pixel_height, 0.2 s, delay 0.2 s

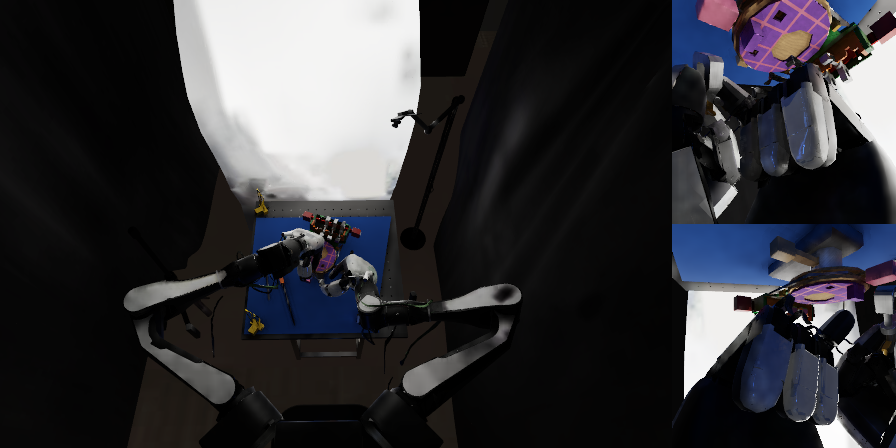R -18 1060 468, -91 29 30, -38 -28 -88, 31, tips 47 102 67, 49 45 72, 27 75 4, 40 74 -11, 54 71 -26. L -71 1058 494, 52 75 -41, 37 23 90, 9, tips 31 -92 68, 27 -58 71, 13 -73 13, 26 -76 -3, 41 -77 -15. Camera 1206, 0 85 53, 100 0 0

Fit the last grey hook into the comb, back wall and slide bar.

R326283132500500499496t500500500i500499500 L311273148500500500491t500500500m500500500
